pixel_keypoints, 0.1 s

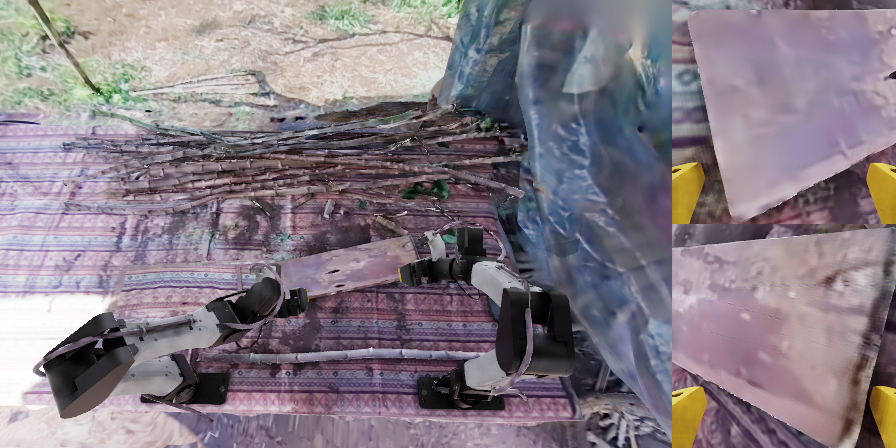R 214 120 996, -61 7 79, 77 -16 61, 93. L -134 188 956, 36 -10 93, 92 -12 -37, 93. Camera 957, 1 -51 -86

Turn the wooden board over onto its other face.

R615566496563572496592556499 L426626498470601495431605500
